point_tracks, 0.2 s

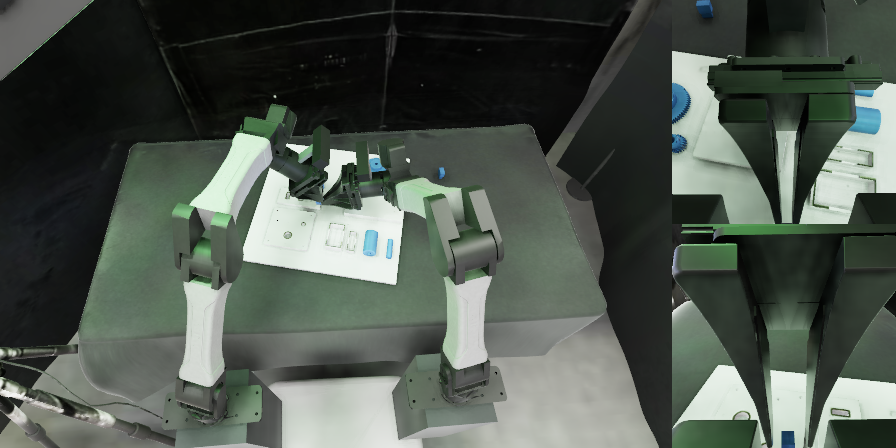R -24 -55 972, -98 11 17, 0 -85 52, 7. L -42 -69 952, 72 36 60, 0 86 -51, 22. Camera 889, -2 -51 -86
0: (375.5, 195.5, 0.952)
1: (326.2, 205.9, 0.965)
2: (326.3, 196.9, 0.979)
10: (277.8, 173.2, 0.880)
11: (318.1, 202.4, 0.941)
12: (318.5, 188.0, 0.963)

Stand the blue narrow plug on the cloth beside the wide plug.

0: (390.6, 196.9, 0.947)
1: (340.6, 202.8, 0.967)
2: (341.2, 196.0, 0.977)
10: (270.8, 170.8, 0.872)
11: (312.2, 200.1, 0.933)
12: (312.6, 185.6, 0.954)
